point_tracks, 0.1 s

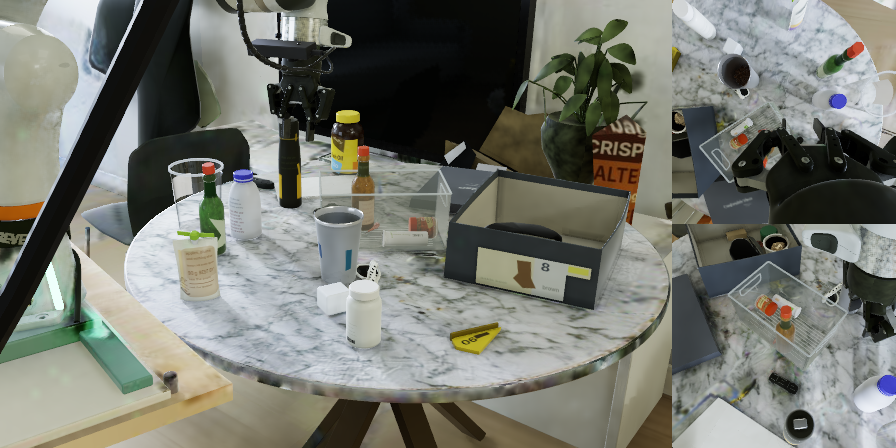R -74 -171 1416, -7 97 21, -85 -17 49, 53. Camera 596, 0 -93 -38
0: (301.2, 71.7, 1.390)
1: (313.4, 137.3, 1.398)
2: (282.2, 133.2, 1.434)

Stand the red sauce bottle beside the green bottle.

0: (322.2, 71.8, 1.408)
1: (330.1, 137.1, 1.416)
2: (302.6, 131.1, 1.460)
